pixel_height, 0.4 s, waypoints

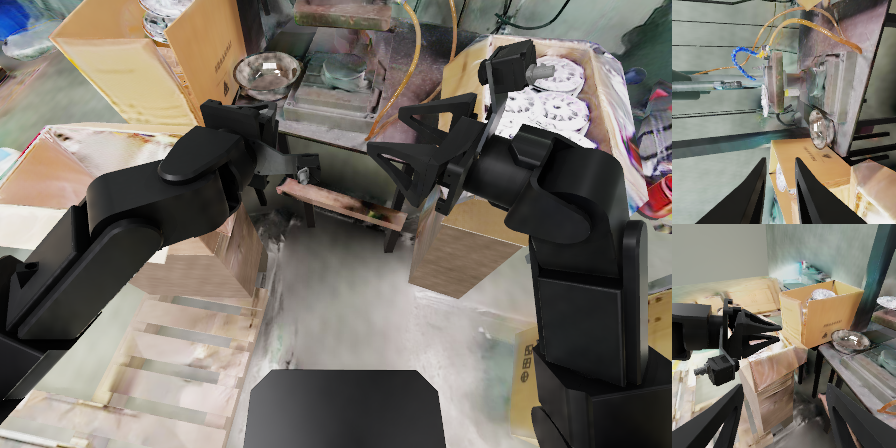R 61 227 247, -80 13 58, 59 1 81, 63. L -90 275 332, 30 21 93, -6 98 -20, 22. Base. Camera 668, 0 86 51, 100 0 0

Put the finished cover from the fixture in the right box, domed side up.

R394133441499501501501 L270116393499499499499 B520500500
